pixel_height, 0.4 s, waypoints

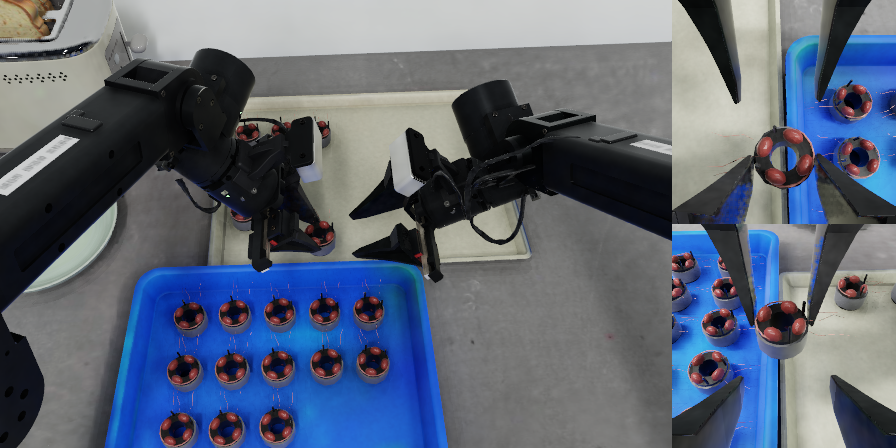R 29 528 369, -83 55 -4, -3 1 100, 50. L -29 519 364, 60 80 0, 3 -2 -100, 35. Camera 604, 0 81 59, 100 0 0

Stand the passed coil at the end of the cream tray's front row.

R333242067500500500500 L310233086500500500484
